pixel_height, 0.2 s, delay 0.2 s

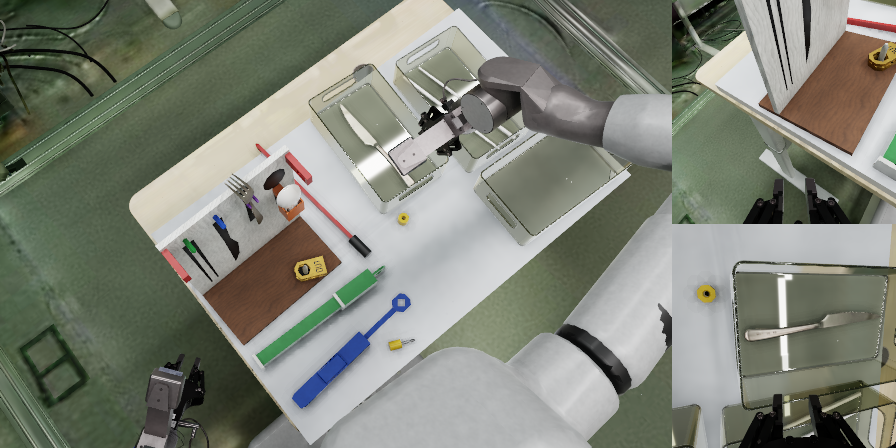R 169 1083 510, -23 95 20, -54 -29 79, 24. L -252 1129 113, 13 57 81, 97 11 -23, 20. Camera 1206, 0 95 31, 100 0 0

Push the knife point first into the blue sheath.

R428142120493533508501 L204371072495511500501
